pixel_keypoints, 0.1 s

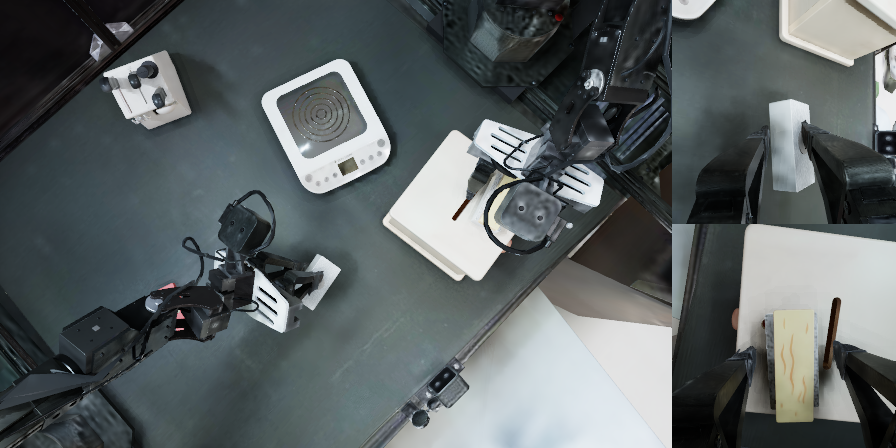R 209 -26 604, -20 46 86, -87 -48 6, 57. L -38 68 644, 71 -18 68, 69 38 -61, 25. Camera 717, 0 -13 -99

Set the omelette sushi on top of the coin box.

R714384487686490489632445490 L403605534479575540470566516
